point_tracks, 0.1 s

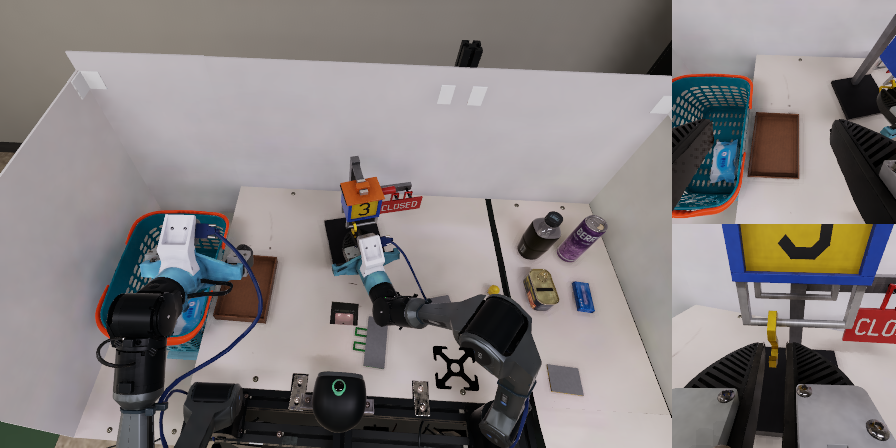R 51 31 985, -28 -63 72, 96 -23 17, 16. L -230 50 723, 5 -28 96, 100 3 -4, 97. Camera 952, 1 -57 -82
0: (372.9, 270.4, 0.898)
1: (349.3, 238.0, 0.981)
2: (362.9, 234.6, 0.988)
10: (184.7, 277.2, 0.608)
11: (243.2, 251.9, 0.721)
12: (181.3, 249.6, 0.726)

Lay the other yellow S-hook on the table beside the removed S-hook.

0: (372.7, 269.6, 0.898)
1: (351.8, 236.4, 0.982)
2: (359.3, 234.5, 0.986)
10: (184.8, 277.2, 0.608)
11: (243.3, 251.8, 0.721)
12: (181.5, 249.5, 0.726)
